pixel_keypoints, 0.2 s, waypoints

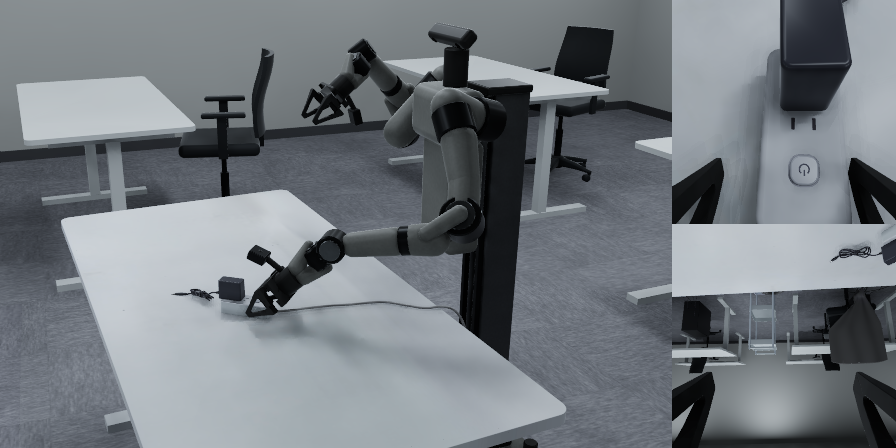R -65 -283 2083, -71 70 -4, 35 30 -89, 89. L -181 186 1818, -71 55 44, 29 -34 90, 79. Camera 826, 0 -94 -34

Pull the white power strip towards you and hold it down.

R507293500 L458582505425616491418628519
